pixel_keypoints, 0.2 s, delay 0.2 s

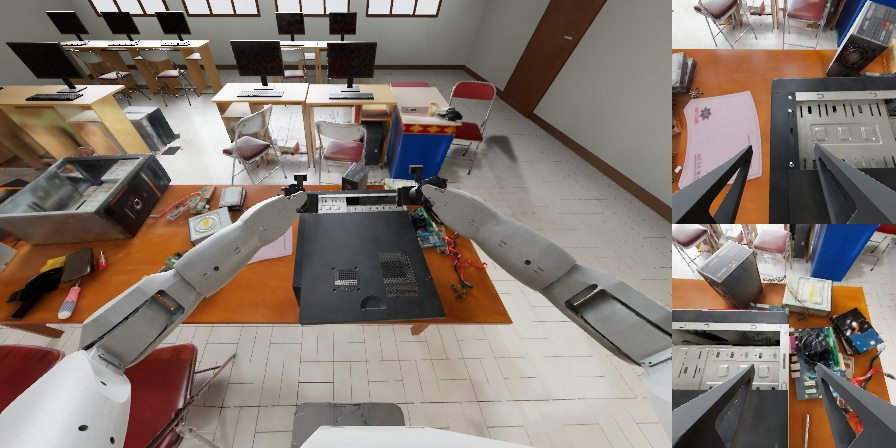R 274 -99 824, -3 -3 100, 100 -3 2, 73. L -124 -71 825, -2 1 100, 100 0 2, 73. Base. Head 0 50. Camera 784, 0 -65 -76

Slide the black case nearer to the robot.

R581458503555465502581463504 L464465497483472497456472498 B500500499
